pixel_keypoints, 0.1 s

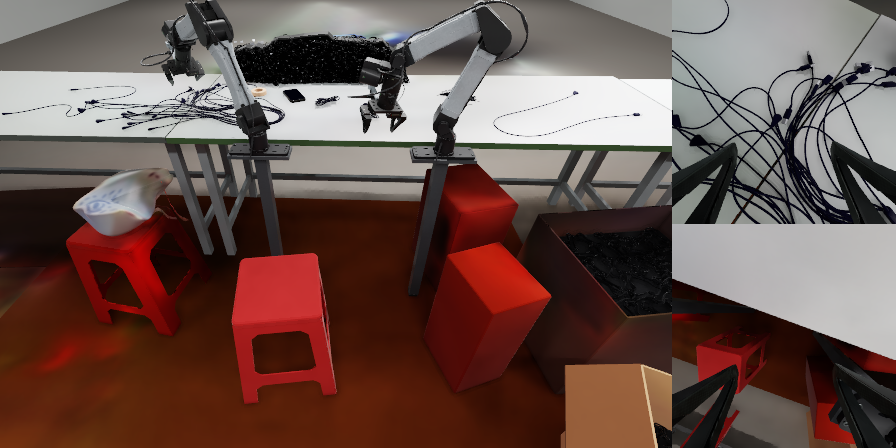R 144 -324 1184, -17 64 75, 95 -10 30, 98. L -628 -594 1441, -36 29 89, 82 -36 45, 98. Camera 598, -1 -76 -65

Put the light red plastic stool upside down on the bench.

R543340498517386498550387495 L339265521351287519323297514
